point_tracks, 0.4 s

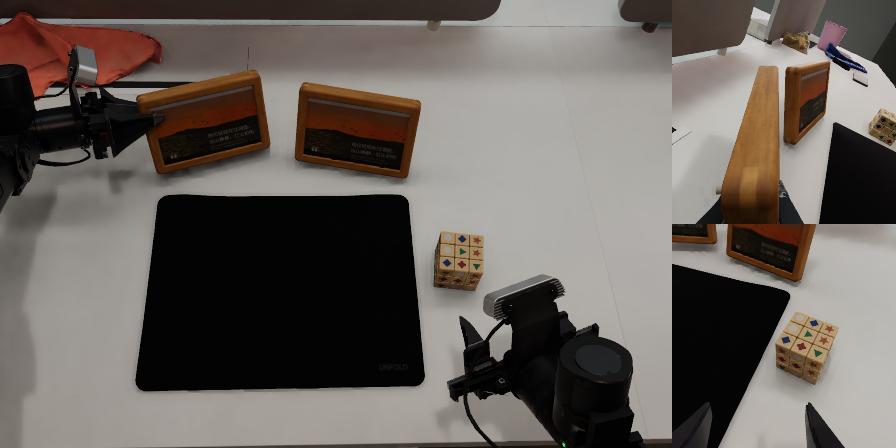R 171 107 779, -33 -48 81, 93 -30 20, 51. L -252 -150 951, 94 -21 27, 34 58 -74, 21. Camera 857, 3 -50 -87
0: (550.1, 390.5, 0.681)
1: (459.7, 329.4, 0.772)
2: (515.2, 308.6, 0.786)
10: (61.7, 130.0, 0.919)
11: (155.1, 122.2, 0.936)
12: (151.0, 108.4, 0.966)

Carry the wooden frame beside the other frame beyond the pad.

0: (550.1, 390.6, 0.681)
1: (459.7, 329.3, 0.772)
2: (515.1, 308.6, 0.786)
10: (63.2, 132.5, 0.935)
11: (154.4, 125.8, 0.953)
12: (153.6, 119.1, 0.968)
